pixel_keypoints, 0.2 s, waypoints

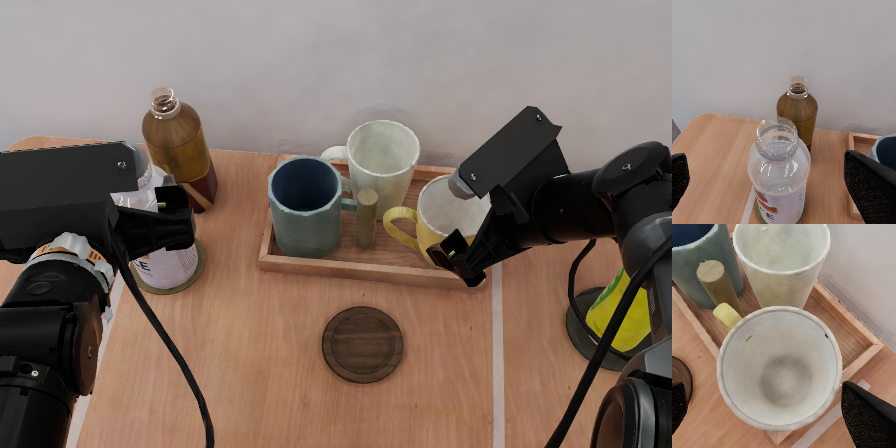R 141 0 701, -41 10 91, 71 -59 39, 99. L -198 -25 582, -10 -45 89, 99 -10 6, 99. Camera 703, 0 -54 -84

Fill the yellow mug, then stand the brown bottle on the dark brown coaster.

R744553389612567428718489405 L256421549358380557221399556
